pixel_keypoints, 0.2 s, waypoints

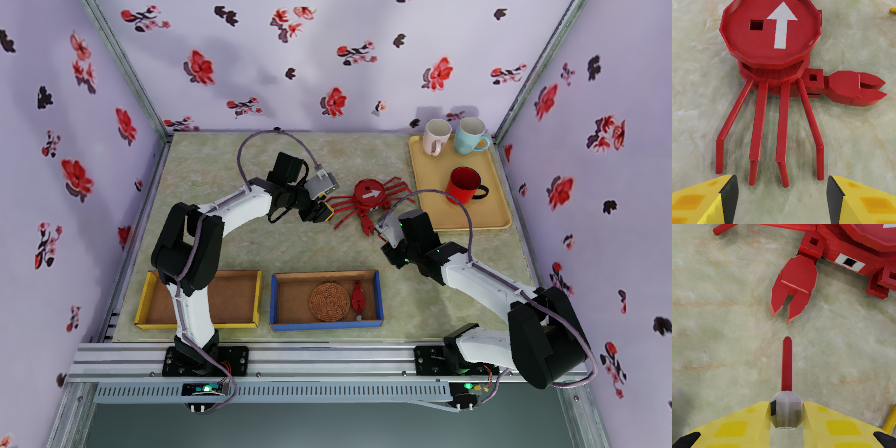R 145 53 983, -31 -9 95, 74 -65 18, 16. L -29 -55 1024, 65 10 75, 41 78 -47, 46. Camera 949, 1 -51 -86

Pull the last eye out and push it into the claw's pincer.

R580550493551529487559522487 L467469539501493539490464540
